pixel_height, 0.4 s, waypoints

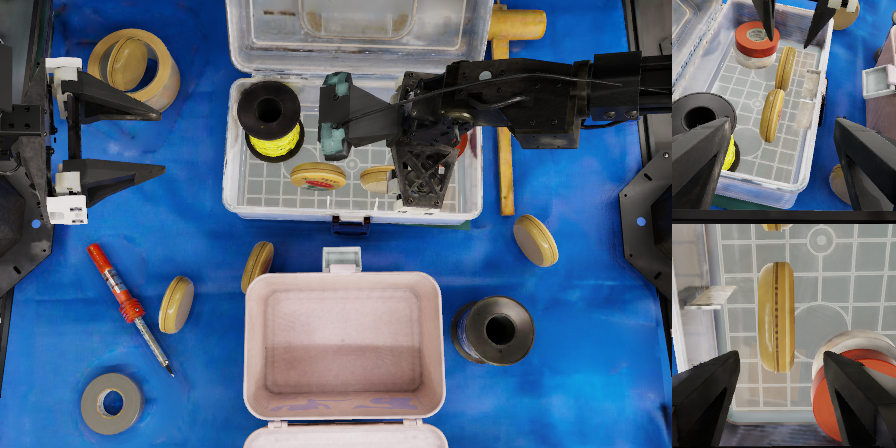R 80 699 222, -17 99 1, 4 0 100, 43. L -178 561 202, 93 34 11, 15 -10 -98, 49. Camera 794, 0 98 21, 100 0 0

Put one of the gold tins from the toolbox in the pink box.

R398176062500500498499 L151070192470455560499
